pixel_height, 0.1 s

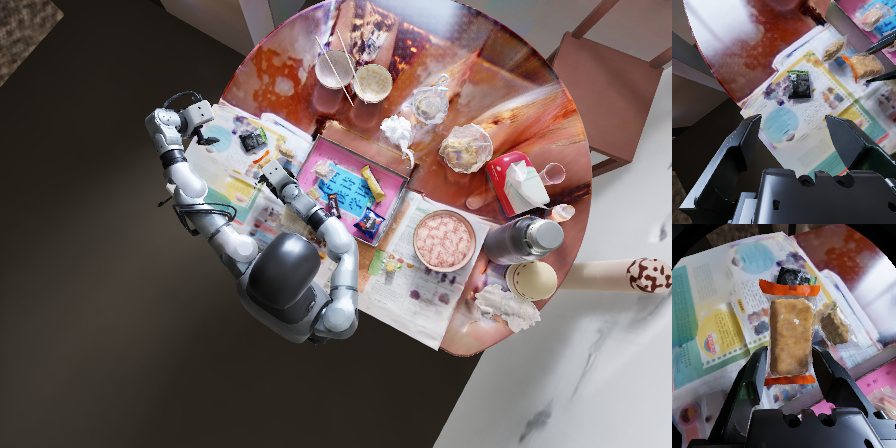R -179 1267 302, -45 69 56, 78 0 63, 46. L -341 1166 411, 49 84 22, 37 3 -93, 72. Camera 1320, 0 99 12, 100 0 0

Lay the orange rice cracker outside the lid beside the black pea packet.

R276177037499500499490 L212128154500500500501
